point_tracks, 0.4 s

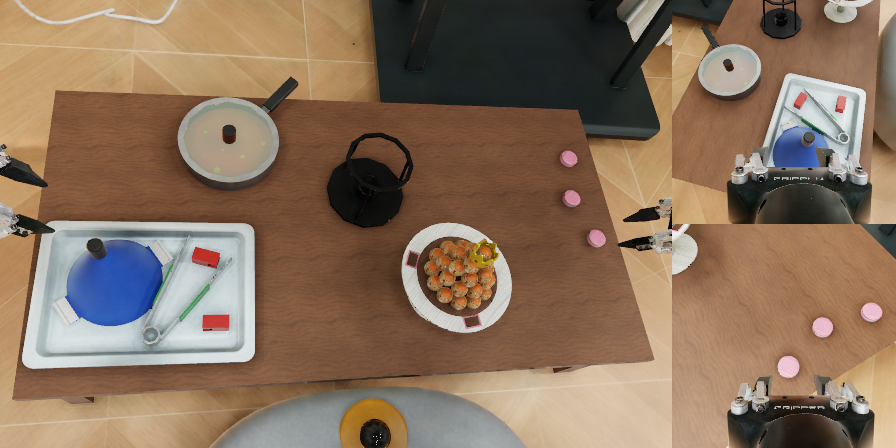R 507 13 975, -55 16 82, 42 -80 44, 51. L -337 -21 644, 31 24 92, 31 89 -34, 60. Camera 1068, 18 -41 -90
0: (700.5, 219.9, 0.877)
1: (622.0, 247.9, 0.960)
2: (629.7, 215.5, 0.990)
10: (-55.1, 171.8, 0.534)
11: (48.9, 236.6, 0.631)
12: (39.3, 176.1, 0.658)

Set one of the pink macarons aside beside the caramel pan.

0: (681.9, 224.8, 0.895)
1: (606.5, 252.1, 0.978)
2: (614.6, 219.7, 1.009)
10: (-55.1, 171.7, 0.534)
11: (48.9, 236.6, 0.631)
12: (39.3, 176.0, 0.658)
